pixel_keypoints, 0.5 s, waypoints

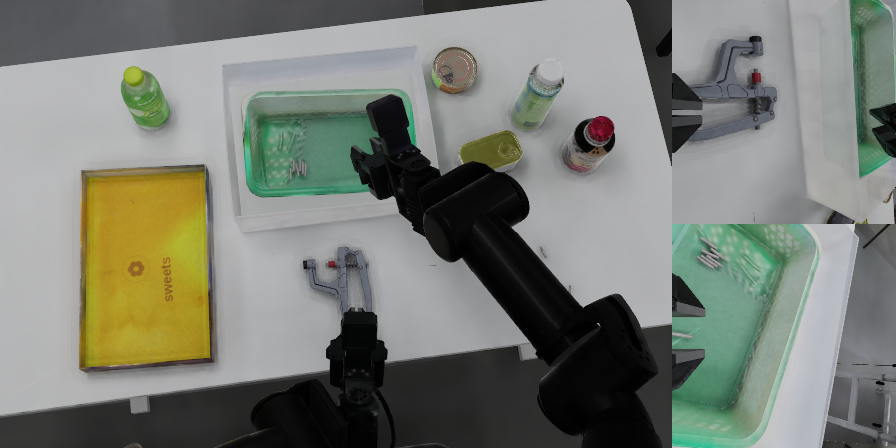R 50 -115 1362, -36 -36 86, 89 -41 20, 26. L 32 149 1337, 1 -56 83, 100 2 0, 5. Camera 1368, 0 -27 -96

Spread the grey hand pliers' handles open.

R589433457541428465566401465 L521724501526642501513642501
